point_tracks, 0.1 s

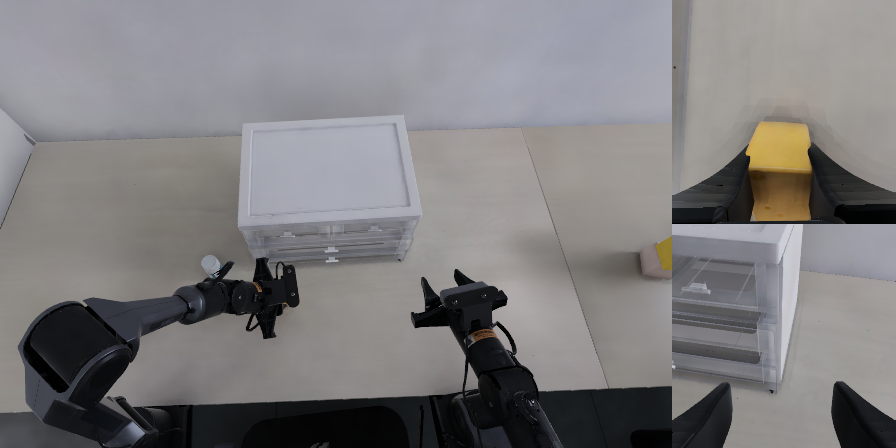R 194 104 721, -20 -58 79, 97 -21 9, 56. L -123 166 875, 31 19 93, 14 96 -24, 24. Camera 888, 0 -45 -89
0: (472.8, 333.4, 0.626)
1: (421.8, 285.6, 0.717)
2: (461.4, 276.3, 0.724)
10: (253.8, 297.6, 0.763)
11: (281.9, 308.6, 0.870)
12: (279.7, 288.6, 0.881)

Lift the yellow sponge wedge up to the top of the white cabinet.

0: (472.8, 333.4, 0.626)
1: (421.9, 285.6, 0.717)
2: (461.3, 276.3, 0.724)
10: (249.4, 293.6, 0.702)
11: (280.9, 305.0, 0.809)
12: (279.0, 285.5, 0.818)
